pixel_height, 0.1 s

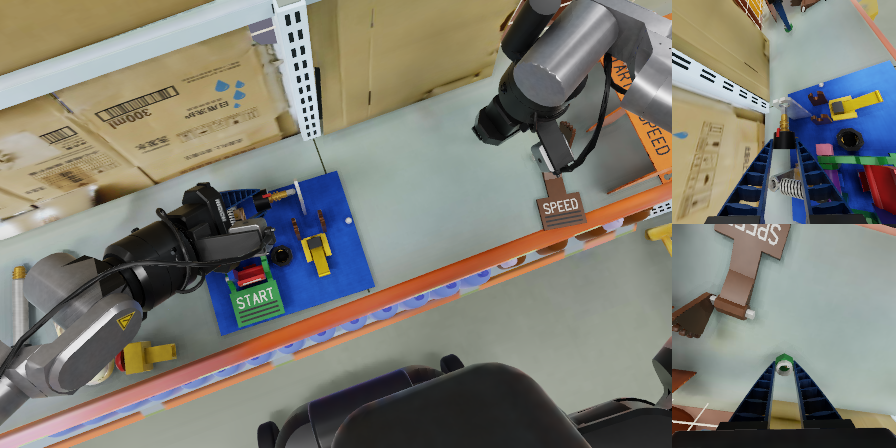R 251 816 307, -1 100 1, -84 0 -54, 24. L -118 757 173, 57 61 55, 26 50 -83, 30. Camera 846, 0 98 19, 100 0 0

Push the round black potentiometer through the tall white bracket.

R492144035495497506476 L255205088500500500470
